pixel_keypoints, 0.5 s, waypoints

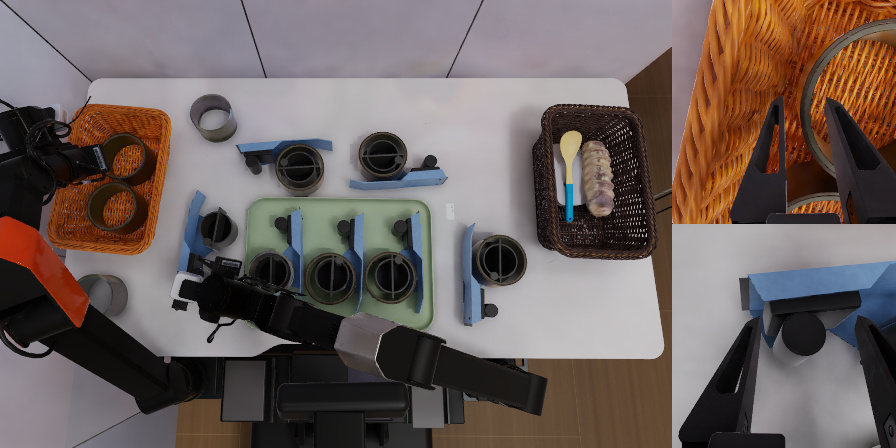R -261 97 782, -76 -21 62, 29 -96 3, 50. L -474 -128 817, -10 -26 96, 97 -22 4, 22. Camera 847, -1 -20 -98

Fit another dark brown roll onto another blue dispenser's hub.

R403606520360602519370554519 L233420516276403513253411513
